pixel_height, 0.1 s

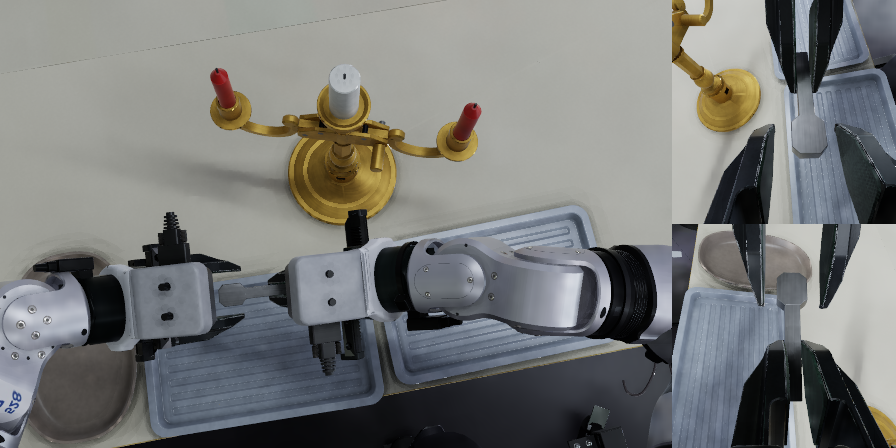R -45 672 103, -83 56 2, -11 -19 98, 9. L -87 669 99, 75 63 19, 11 18 -98, 35. Camera 822, 0 97 23, 100 0 0

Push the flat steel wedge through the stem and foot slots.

R281289149500500500491 L229293153499500501491
